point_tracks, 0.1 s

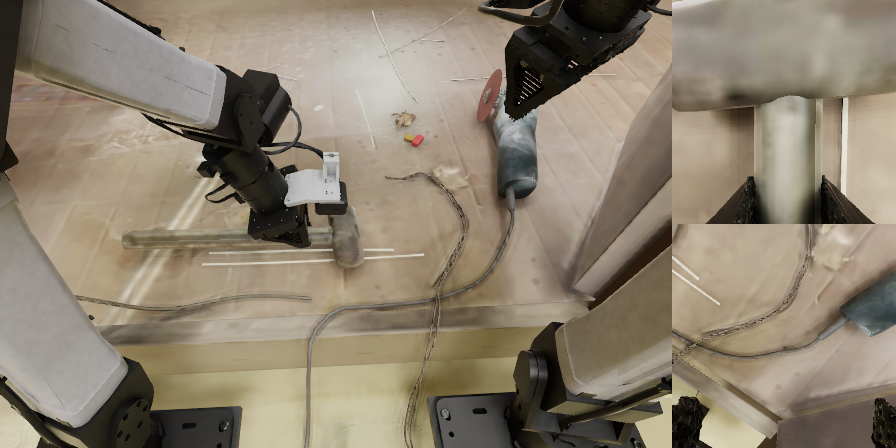R 216 -140 413, -10 49 86, 78 -50 38, 79. L -50 15 572, 38 56 74, 4 79 -61, 28. Camera 483, -3 -63 -78
0: (621.7, -25.3, 0.310)
1: (510.5, 110.8, 0.394)
2: (564.2, 76.3, 0.432)
10: (259.0, 182.8, 0.484)
11: (301.8, 247.7, 0.557)
12: (302.3, 221.5, 0.587)

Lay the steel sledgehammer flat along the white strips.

0: (621.8, -25.3, 0.309)
1: (510.1, 111.0, 0.394)
2: (564.5, 76.1, 0.432)
10: (262.9, 190.4, 0.486)
11: (311.8, 247.1, 0.561)
12: (312.4, 236.3, 0.574)
